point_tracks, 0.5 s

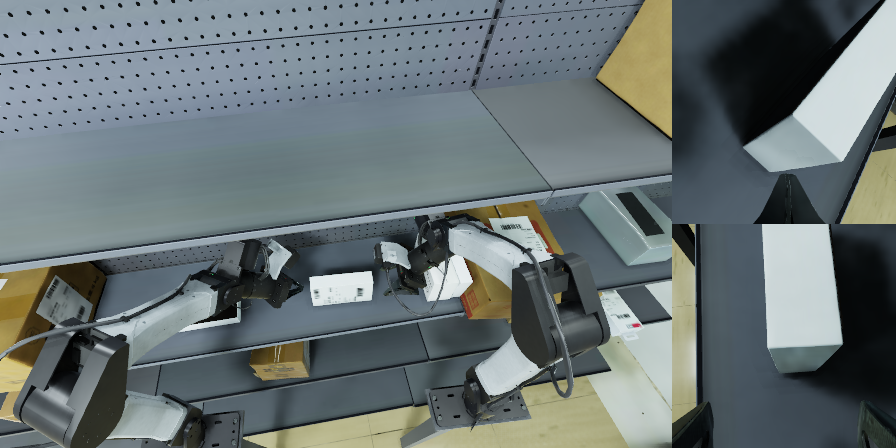R 127 140 791, -62 53 58, -5 -76 64, 68. L -94 157 784, 69 19 70, 65 27 -71, 0. Camera 807, -2 -62 -78
0: (424.5, 257.5, 0.721)
1: (389.7, 296.1, 0.762)
2: (384.2, 265.1, 0.819)
10: (255.9, 285.2, 0.700)
11: (300.4, 289.4, 0.777)
12: (295.8, 286.0, 0.791)

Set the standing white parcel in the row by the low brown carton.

0: (402.8, 254.2, 0.727)
1: (370.5, 293.7, 0.768)
2: (365.0, 262.5, 0.824)
10: (256.0, 285.3, 0.700)
11: (300.4, 289.4, 0.777)
12: (295.8, 286.0, 0.791)
